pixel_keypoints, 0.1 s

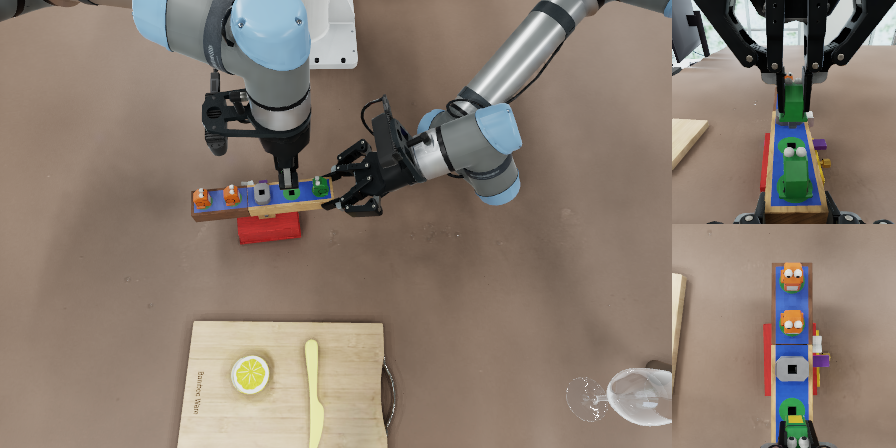R -77 -78 723, -4 40 92, -12 -91 39, 18. L -17 -56 792, -87 29 40, -12 -91 40, 49. Camera 803, 4 -39 -92

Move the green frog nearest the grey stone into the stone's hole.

R421371498426441503426426493 L553419500490443490492464510
